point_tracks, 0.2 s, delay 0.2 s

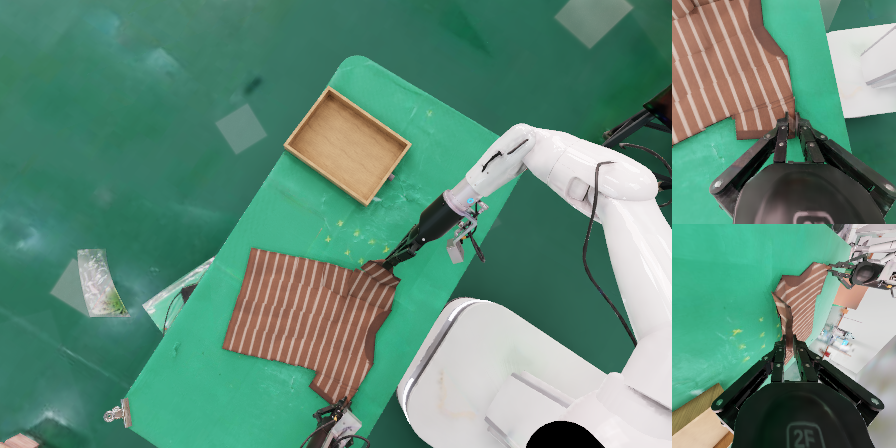R 131 96 1131, -56 61 56, -28 50 -82, 12. L 24 466 1180, 33 -28 90, 75 66 -7, 12. Camera 1244, 0 -11 -99
0: (420.7, 233.9, 1.064)
1: (389.9, 259.2, 1.144)
2: (387.6, 266.5, 1.118)
10: (329.4, 436.1, 1.072)
11: (349.9, 407.8, 1.179)
12: (340.8, 399.5, 1.181)

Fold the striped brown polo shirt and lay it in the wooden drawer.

0: (426.3, 232.1, 1.090)
1: (395.3, 255.8, 1.170)
2: (393.7, 260.5, 1.155)
10: (329.5, 436.1, 1.072)
11: (348.3, 406.3, 1.179)
12: (342.6, 401.0, 1.180)
